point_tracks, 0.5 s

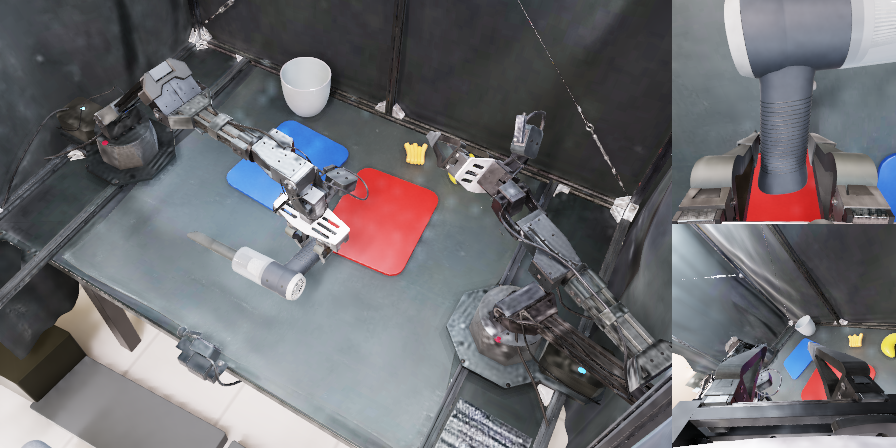R 188 -144 1066, -50 -69 52, 64 11 76, 62. L -40 52 1178, 9 57 81, -78 -47 42, 41. Camera 1093, 0 -59 -81
0: (487.4, 186.3, 1.003)
1: (431.6, 135.8, 1.035)
2: (455.4, 146.0, 1.097)
10: (307.3, 214.6, 1.080)
11: (303.3, 243.5, 1.190)
12: (327.5, 259.1, 1.165)

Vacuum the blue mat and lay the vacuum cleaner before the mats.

0: (487.4, 186.3, 1.003)
1: (431.4, 135.8, 1.035)
2: (455.5, 146.1, 1.098)
10: (310.5, 225.8, 1.108)
11: (312.5, 256.7, 1.212)
12: (320.5, 261.7, 1.204)
